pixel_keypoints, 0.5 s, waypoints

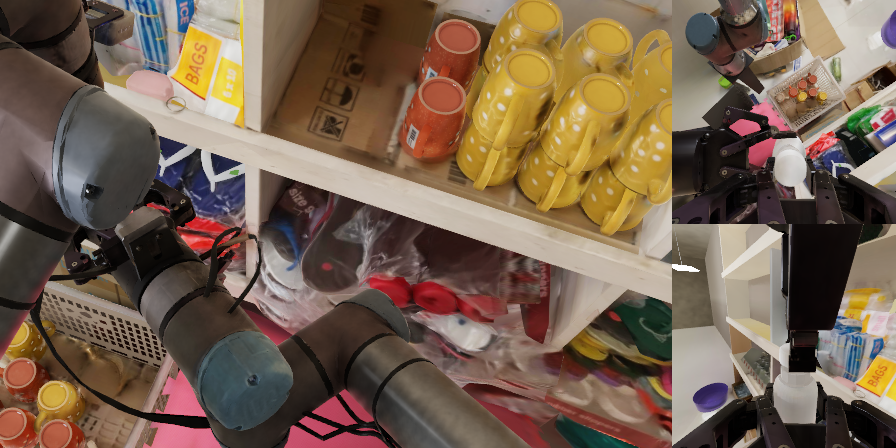R -258 -32 799, -61 -56 56, 79 -51 35, 50. L -251 -60 751, -8 48 87, -61 -72 33, 37. Camera 854, 8 -47 -88

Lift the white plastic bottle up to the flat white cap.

R315552499251467508276445490 L230314516253412506262431522
